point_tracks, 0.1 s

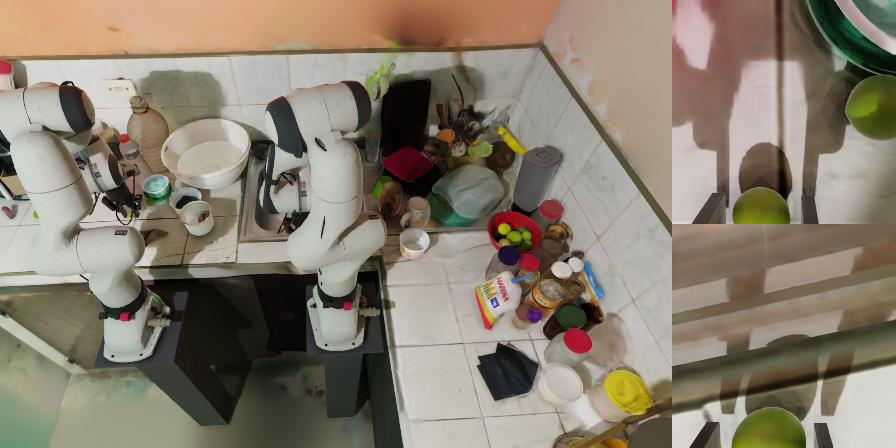R -113 59 1442, -2 73 68, 99 12 -10, 51. L -768 -37 1524, 0 63 78, 100 -4 3, 42. Camera 1189, 0 -62 -78
0: (303.0, 215.4, 1.360)
1: (294.3, 239.3, 1.445)
2: (313.9, 241.8, 1.439)
10: (117.8, 192.0, 1.431)
11: (139.5, 213.7, 1.526)
12: (122.7, 214.3, 1.523)

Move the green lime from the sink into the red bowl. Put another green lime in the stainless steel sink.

0: (303.4, 215.4, 1.362)
1: (294.6, 239.5, 1.446)
2: (314.0, 242.0, 1.440)
10: (117.9, 192.0, 1.434)
11: (139.4, 213.7, 1.528)
12: (123.0, 214.4, 1.526)
